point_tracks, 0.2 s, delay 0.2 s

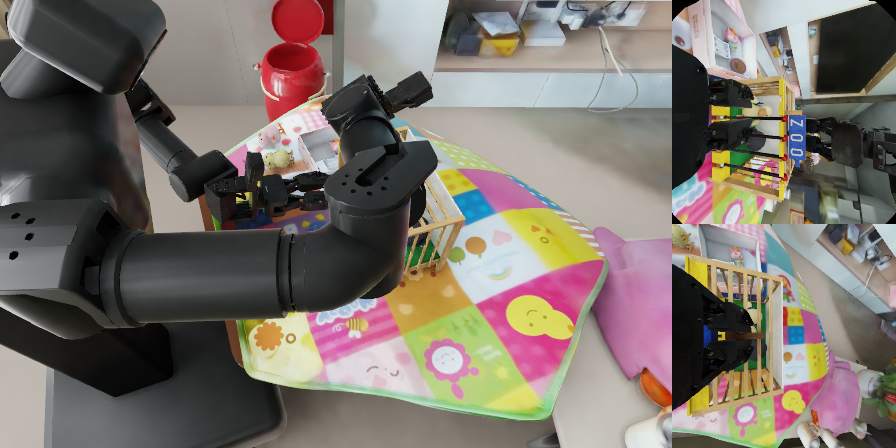R 138 -115 877, 47 36 81, 32 79 -53, 12. L -12 -83 948, 93 -15 32, 31 79 -52, 21. Camera 915, 0 -56 -83
0: (378.6, 142.0, 0.780)
1: (396.8, 165.7, 0.886)
2: (402.8, 176.4, 0.869)
10: (280.4, 195.1, 0.909)
11: (333.4, 195.2, 0.937)
12: (328.1, 182.2, 0.959)

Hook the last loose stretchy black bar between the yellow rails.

0: (378.5, 141.9, 0.780)
1: (397.8, 167.6, 0.882)
2: (401.5, 174.3, 0.872)
10: (269.6, 180.0, 0.916)
11: (315.6, 195.1, 0.978)
12: (311.3, 182.1, 0.999)
